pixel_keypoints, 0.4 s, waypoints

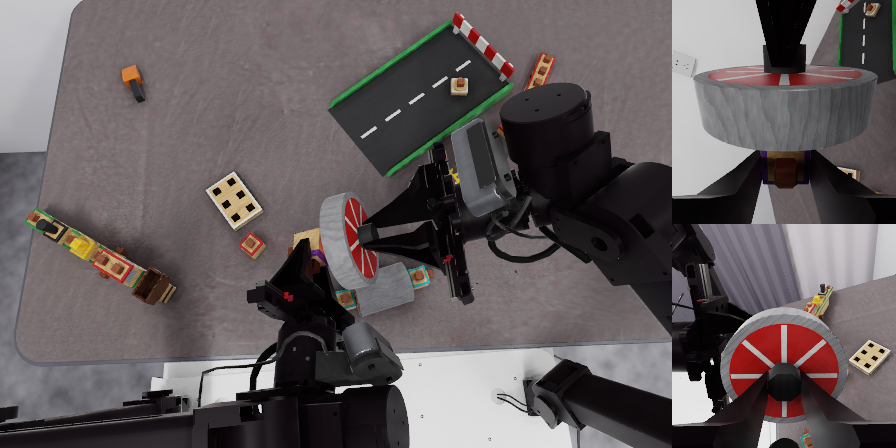R 41 11 443, -91 23 35, 0 -84 55, 24. L -28 35 467, 2 -84 54, 43 49 76, 31. Camera 765, 0 -30 -95

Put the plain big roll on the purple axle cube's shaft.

R659473501540526518539502488 L468717502490569521457524479
